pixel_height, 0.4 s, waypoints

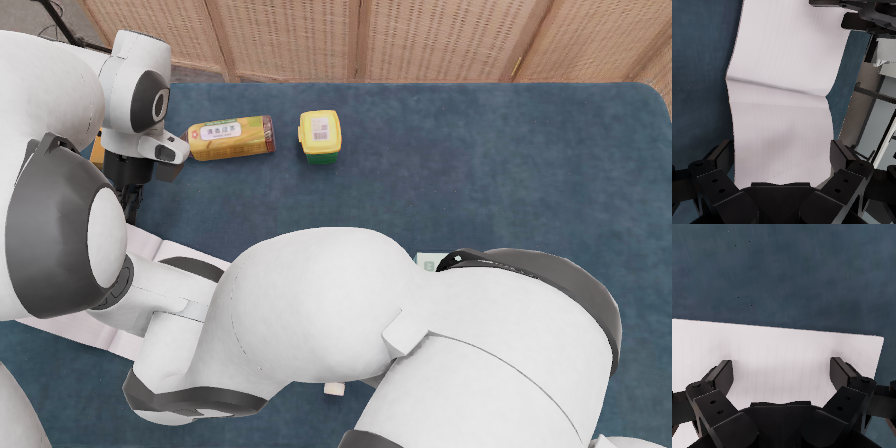R -252 836 132, 0 100 0, -22 0 -98, 85. L -368 779 275, -27 64 -72, 9 -72 -68, 85. Camera 845, 0 93 36, 100 0 0

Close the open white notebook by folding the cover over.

R189325009500500500500 L120235068501497503500
